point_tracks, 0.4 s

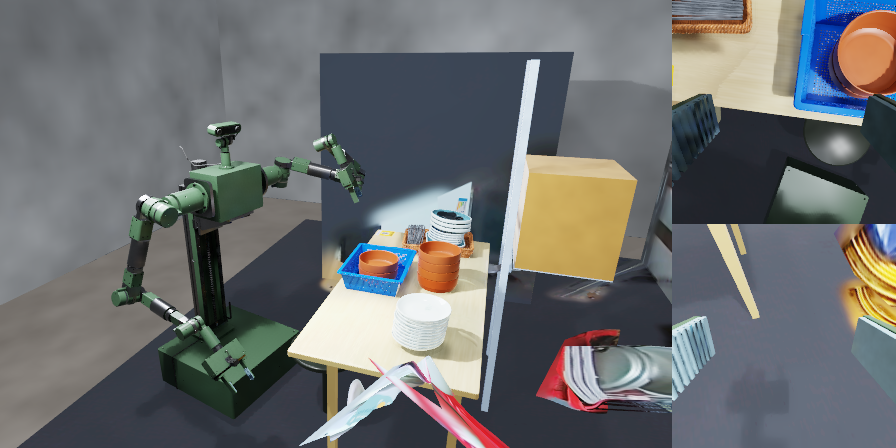R -350 595 1646, 62 77 -12, -55 32 -77, 86. L 99 -125 2023, 40 89 23, -21 34 -92, 86. Base. Head 0 10. Camera 888, 0 -94 -34
0: (223.6, 357.1, 1.661)
1: (252.4, 374.9, 1.687)
2: (232.1, 391.8, 1.605)
10: (347.2, 172.9, 1.995)
11: (355.5, 200.1, 1.974)
12: (359.5, 193.6, 2.071)
base: (0.000, 0.000, 0.000)
head: (0.000, 0.170)

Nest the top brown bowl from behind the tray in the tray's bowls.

10: (347.1, 172.9, 1.995)
11: (355.5, 200.0, 1.974)
12: (359.5, 193.5, 2.071)
base: (0.021, 0.001, -0.033)
